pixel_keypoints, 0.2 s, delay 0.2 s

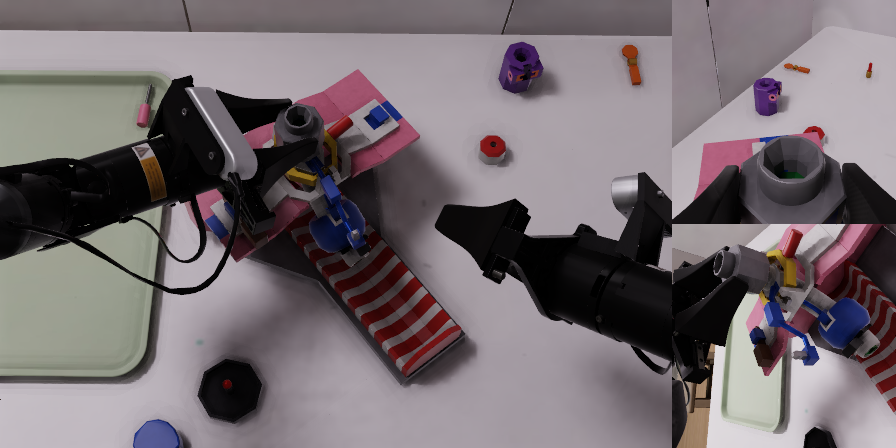R 121 18 708, -67 -28 69, 61 32 72, 98. L -40 -86 793, 84 -33 42, 49 78 -38, 42. Camera 864, -1 -43 -90

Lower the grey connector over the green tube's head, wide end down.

R780608500609497498683565502 L335418498479408493436308503
